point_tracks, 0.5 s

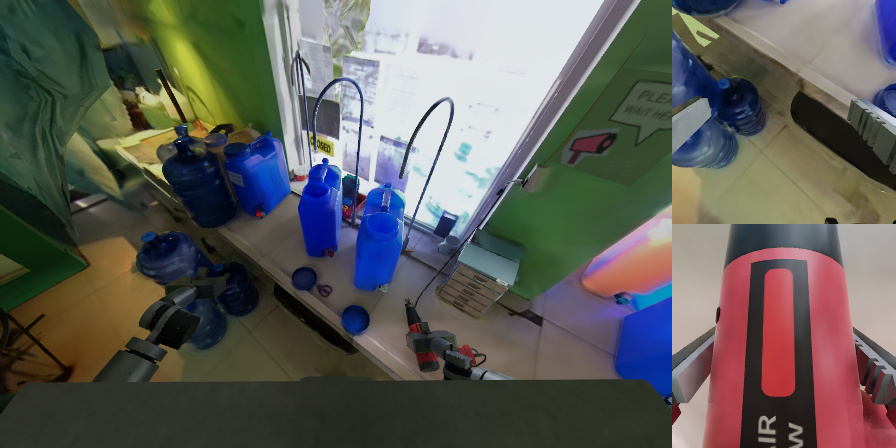R 322 428 895, -2 23 97, 100 -7 4, 59. L -438 189 830, -2 -9 100, 100 0 2, 78. Base. Camera 992, 0 -68 -73
0: (431.4, 341.7, 0.778)
1: (408.3, 334.2, 0.893)
2: (428.1, 332.3, 0.897)
10: (195.9, 288.4, 0.710)
11: (228.9, 275.9, 0.831)
12: (201.7, 276.1, 0.828)
base: (0.000, 0.000, 0.000)

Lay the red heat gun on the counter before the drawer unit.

0: (429.1, 343.3, 0.792)
1: (411.6, 335.1, 0.908)
2: (421.0, 334.2, 0.909)
10: (195.9, 288.4, 0.710)
11: (228.9, 276.0, 0.830)
12: (201.7, 276.1, 0.828)
